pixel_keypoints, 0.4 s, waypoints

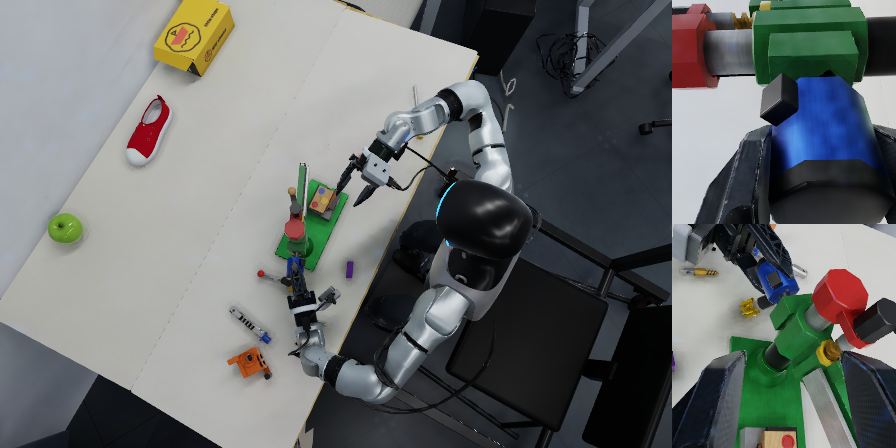R 25 -57 943, -56 77 29, -83 -50 -25, 40. L -93 99 1037, -22 -94 25, -1 26 97, 38. Camera 1159, 0 -24 -97

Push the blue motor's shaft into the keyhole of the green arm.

R546389500525472501499447499 L471634502461559484460556520
